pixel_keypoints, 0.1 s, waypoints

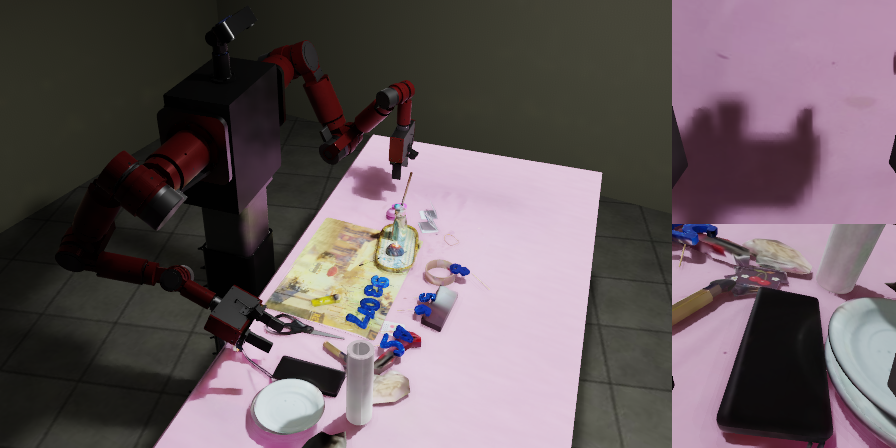R -151 265 1694, 88 48 -3, -25 40 -88, 78. L 209 -180 2323, -1 83 56, -33 52 -78, 78. Camera 1276, 0 -83 -56

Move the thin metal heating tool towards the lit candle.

R412623517461636518451673527
